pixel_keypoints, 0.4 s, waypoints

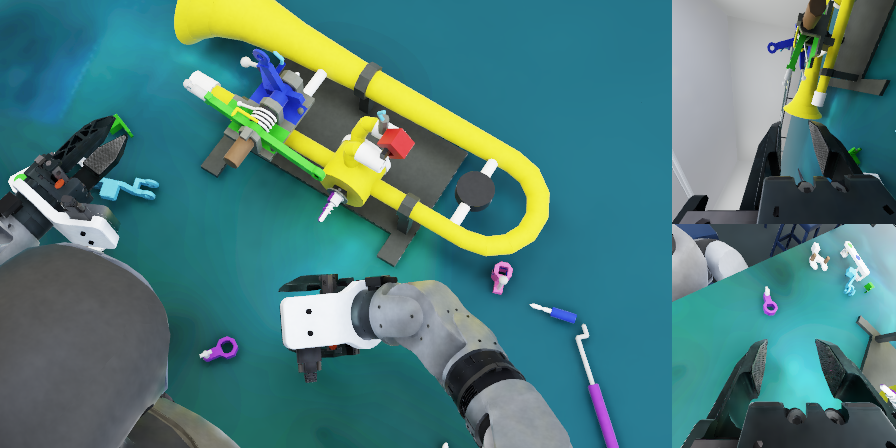R -49 99 916, -74 8 67, -8 -100 4, 51. L -229 -91 903, 64 -72 27, 16 47 87, 29. Camera 949, 0 -36 -93

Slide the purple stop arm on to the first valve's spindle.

R490573535433702507407609531 L197493500291391502271347498
